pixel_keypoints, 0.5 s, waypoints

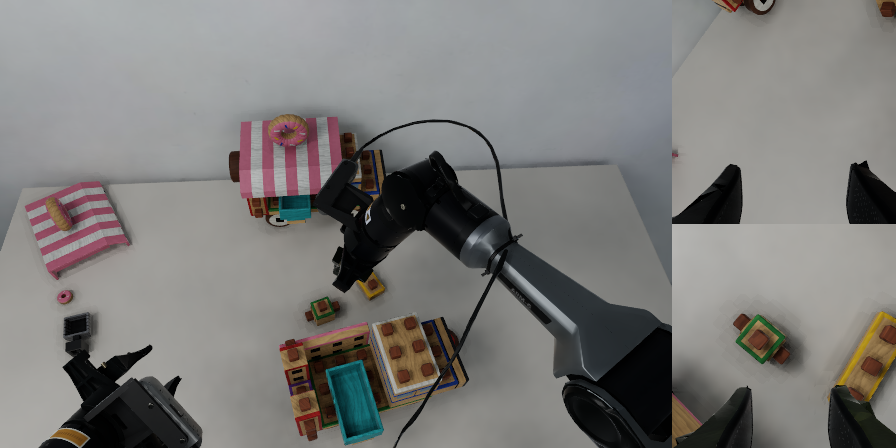R 17 53 719, -32 40 86, 47 -72 51, 32. L -216 176 608, 22 -30 93, 63 77 10, 45. Camera 800, 0 -54 -84

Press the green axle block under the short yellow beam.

R548516624515564626544538610 L254822500340749500302686500
